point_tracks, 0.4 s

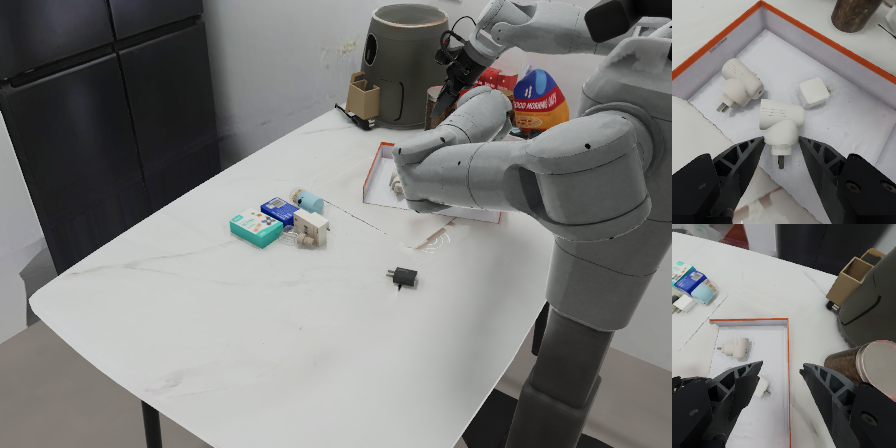R 245 -277 1477, -48 61 63, 29 -57 77, 52. L 248 -84 1422, -17 49 85, 92 -23 32, 41. Camera 817, 0 -81 -59
0: (469.0, 70.3, 1.402)
1: (435.7, 115.1, 1.449)
2: (440.6, 102.4, 1.505)
10: (461.2, 157.0, 1.319)
11: (454.8, 184.7, 1.431)
12: (432.0, 190.3, 1.412)

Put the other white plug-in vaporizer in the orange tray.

0: (469.1, 70.3, 1.402)
1: (435.7, 115.2, 1.449)
2: (440.6, 102.4, 1.506)
10: (461.1, 162.9, 1.327)
11: (457.1, 189.4, 1.441)
12: (429.1, 196.5, 1.416)
